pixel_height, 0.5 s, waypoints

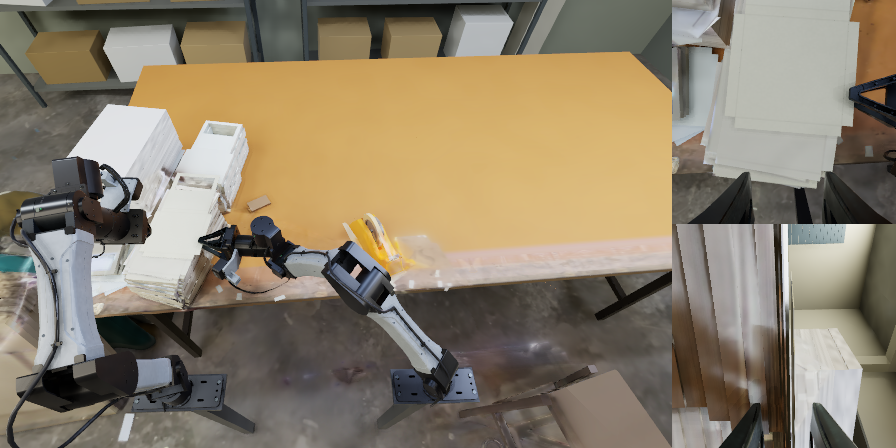R -324 800 484, -100 3 6, -3 -100 2, 25. L -408 636 415, -4 88 47, 100 2 4, 36. Camera 947, 2 82 57, 100 -3 0

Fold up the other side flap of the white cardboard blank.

R205243152500501501499 L138230311500500499499
